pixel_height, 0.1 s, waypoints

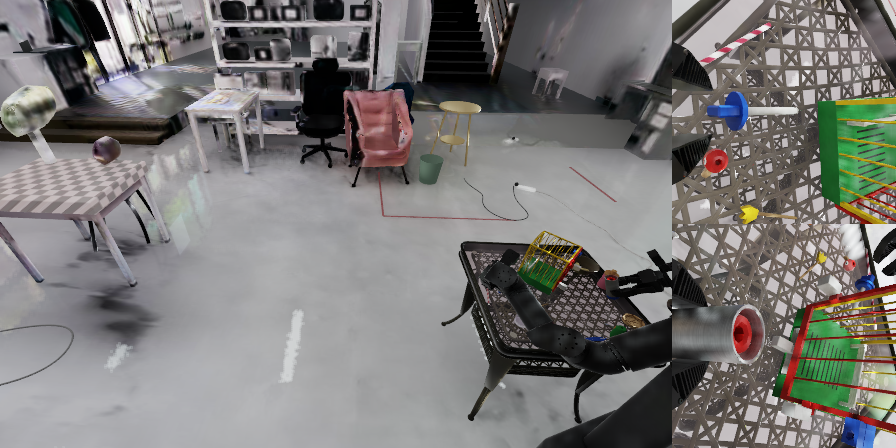R 1138 967 872, -67 69 27, 42 6 90, 41. L 697 999 906, 51 78 37, 59 0 -81, 37. Camera 1055, 0 59 81, 100 0 0

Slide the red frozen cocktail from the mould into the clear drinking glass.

R613289088499501500459 L496291063499499501504
